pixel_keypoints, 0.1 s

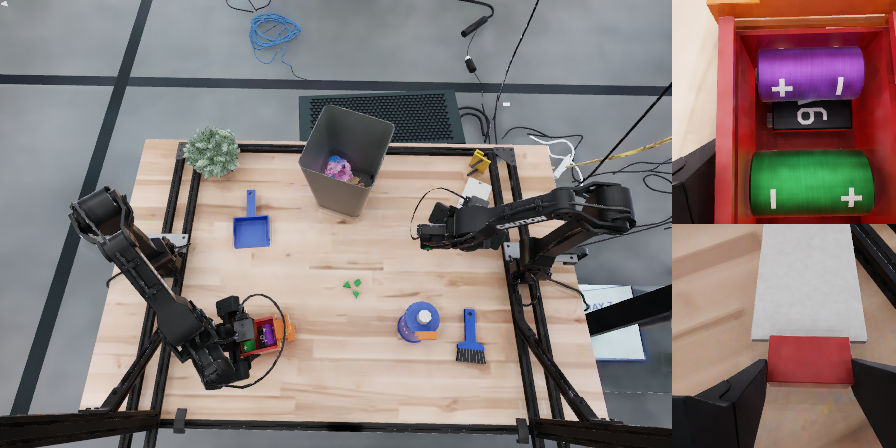R 341 -13 1066, 28 -26 93, 90 40 -16, 44. L -194 269 949, 48 24 84, 22 90 -38, 72. Camera 1031, 0 -40 -92

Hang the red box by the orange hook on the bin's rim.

R630511500625491497632495503 L379670499418688507415655491
